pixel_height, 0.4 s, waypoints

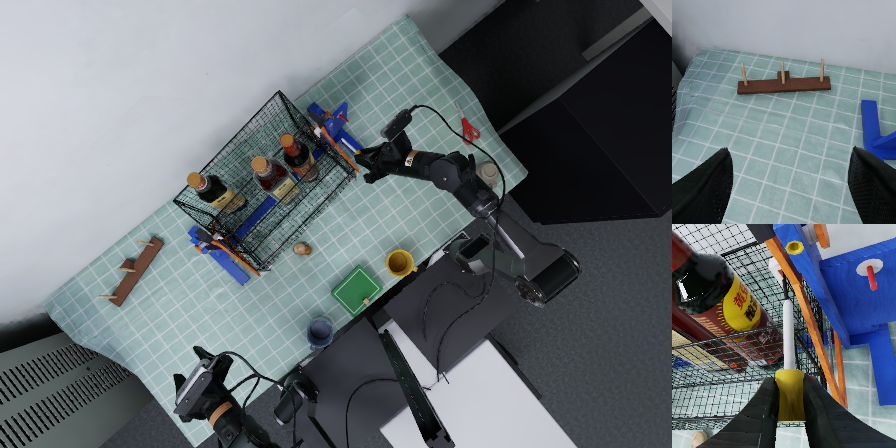R 59 848 188, -70 66 25, 63 41 66, 14. L -305 785 -263, -69 56 46, 58 5 81, 60. Camera 1085, 0 100 4, 100 0 0

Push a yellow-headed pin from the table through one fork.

R356147236499500500486 L190365300500500500499
